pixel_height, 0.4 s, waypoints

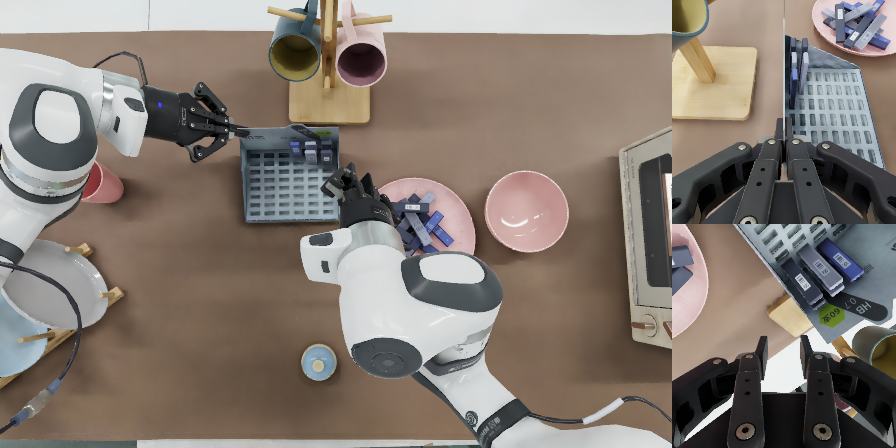R 36 698 162, -5 71 70, -79 -46 41, 32. L -160 722 243, 77 63 1, 2 0 -100, 3. Camera 854, 0 99 12, 100 0 0

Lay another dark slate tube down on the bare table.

R384186142470523520499 L240133127499501501497
